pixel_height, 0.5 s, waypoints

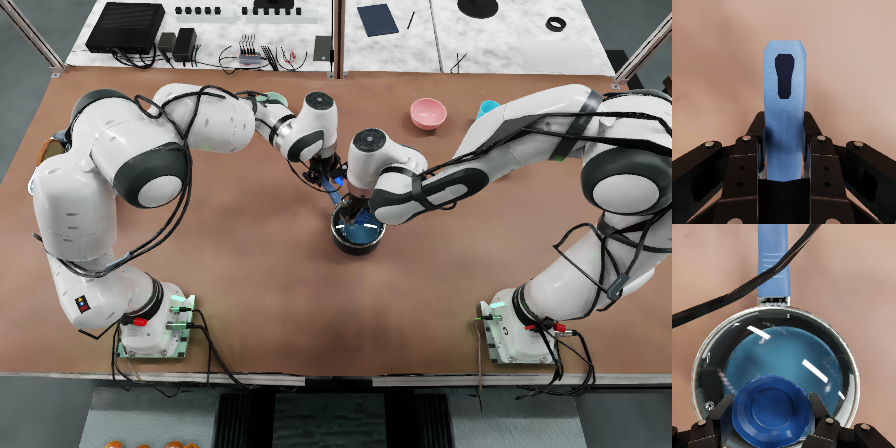R 76 931 475, 0 100 0, 78 0 63, 63. L -38 968 626, -1 100 0, 79 1 61, 28. Camera 1054, 1 90 43, 100 -1 0

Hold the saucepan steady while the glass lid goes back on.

R359216121500501500526 L322181087500500500472
